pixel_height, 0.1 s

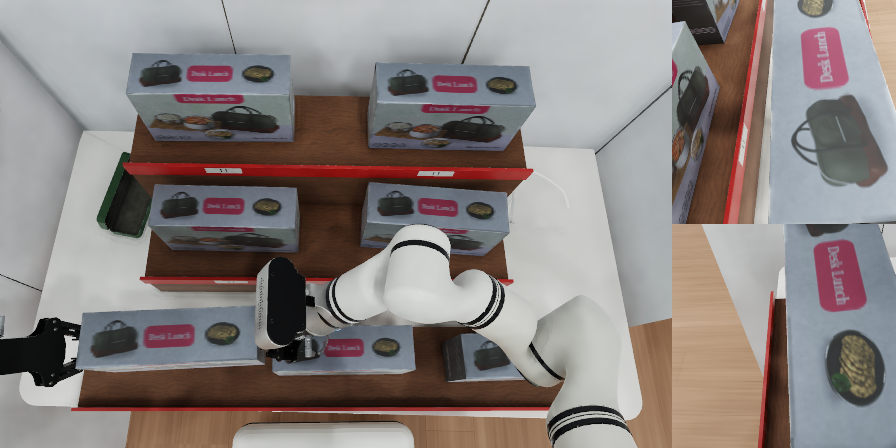R -77 715 87, -53 84 -11, -5 10 99, 23. L -339 710 70, 55 81 18, 5 18 -98, 23. Camera 955, 3 94 35, 100 -3 0

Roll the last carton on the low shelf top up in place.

R241342230500498502501 L086351227500500505501
